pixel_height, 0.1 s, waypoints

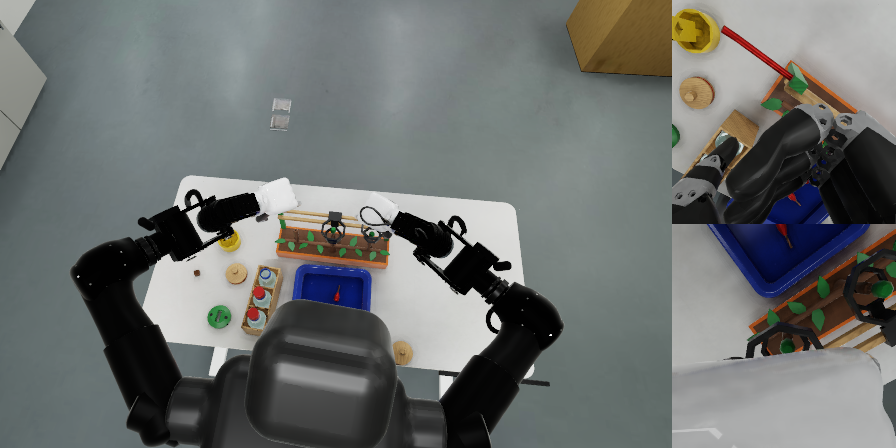R 115 957 462, 0 100 -3, -77 2 64, 64, tips -37 117 193, -32 201 194, -41 131 146, -61 134 136, -82 139 129. L -132 956 506, 0 100 -3, 88 2 48, 77, tips 51 94 184, 52 201 192, 56 125 144, 76 130 135, 97 134 126. Camera 1180, 1 90 44, 100 -2 0

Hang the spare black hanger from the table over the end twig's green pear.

R373230204499501501456i500500500 L280212224500501500505t500501500i500499501
